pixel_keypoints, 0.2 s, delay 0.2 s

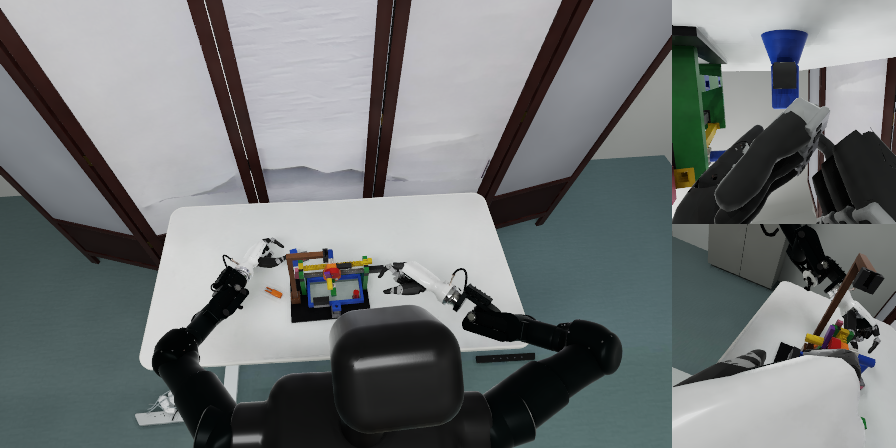R 124 160 1058, -92 35 17, -30 -92 26, 34, tips -18 137 186, -13 183 188, -25 143 149, -46 148 144, -68 151 138. L -167 90 1281, 92 -11 37, -31 -79 53, 34, tips 44 115 189, 44 187 194, 49 130 149, 69 134 140, 89 138 129. Camera 1182, -1 -57 -82

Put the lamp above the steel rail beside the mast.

R589567500551606499543573501t500501500i500500500 L417550509451531511456555507t500500500i500500500m500500500
